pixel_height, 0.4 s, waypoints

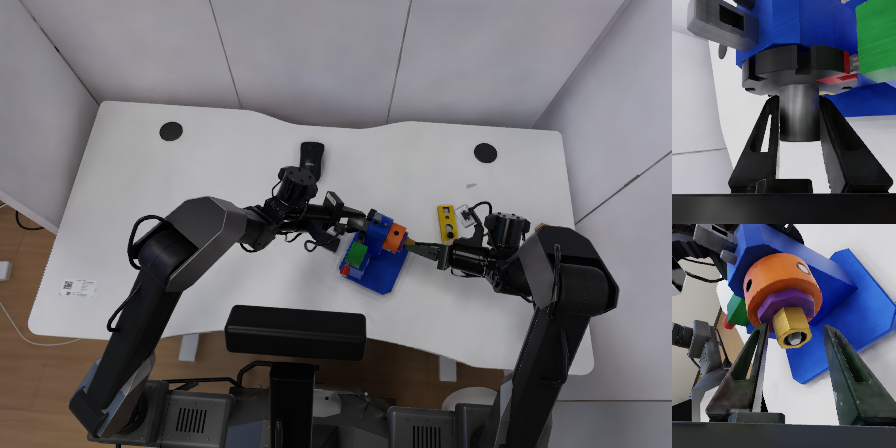R 173 856 297, -88 33 33, 45 80 40, 41. L 56 854 351, 86 49 14, -30 72 -62, 26. Camera 947, 1 93 38, 100 -1 0

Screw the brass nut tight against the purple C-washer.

R414246095543487470501 L357222093500500500488
